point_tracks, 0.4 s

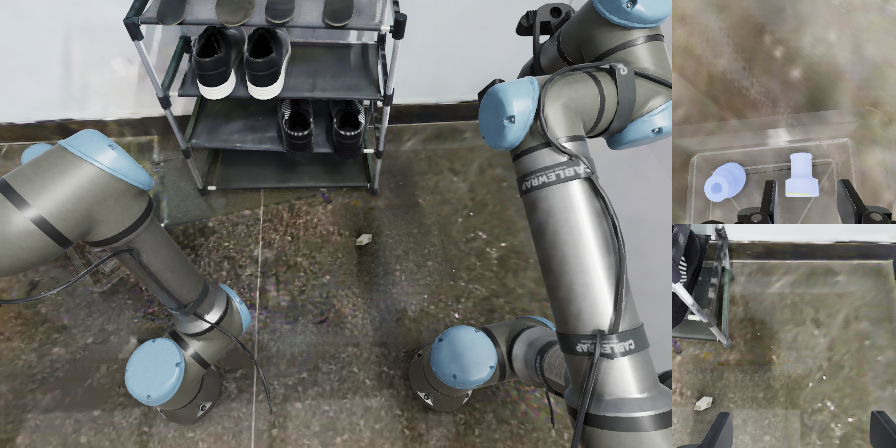R 326 -219 724, -3 9 100, 100 -7 3, 88. L -705 -42 1109, -22 30 93, 75 -56 36, 42. Camera 993, 0 -55 -84
0: (542.6, 79.6, 0.605)
1: (479.2, 110.9, 0.722)
2: (534.6, 107.4, 0.726)
10: (77.7, 194.2, 0.997)
11: (104.9, 203.7, 1.120)
12: (84.1, 215.4, 1.097)

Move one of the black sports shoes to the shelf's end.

0: (542.6, 79.7, 0.605)
1: (479.2, 111.0, 0.722)
2: (534.6, 107.5, 0.726)
10: (108.2, 183.6, 1.000)
11: (129.9, 192.1, 1.123)
12: (108.3, 201.7, 1.101)
